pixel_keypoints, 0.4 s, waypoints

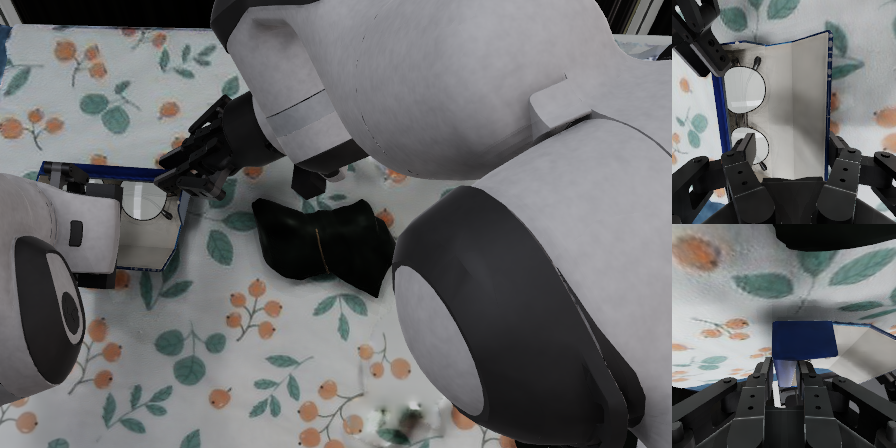R -178 -60 919, -79 31 53, -7 81 -58, 21. L -265 14 875, 4 5 100, -7 100 -5, 60. Camera 847, 0 -46 -89

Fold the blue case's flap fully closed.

R423357500344405494341426507 L203519502244586501251466502
